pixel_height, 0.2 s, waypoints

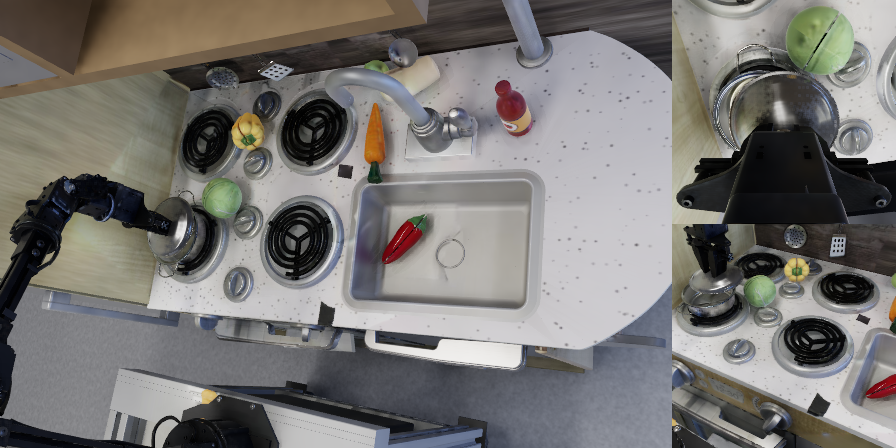R -615 594 238, 1 100 1, 95 -1 -31, 16. Camera 765, -45 85 28, 88 47 0

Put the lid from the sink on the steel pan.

R155228153498498500485
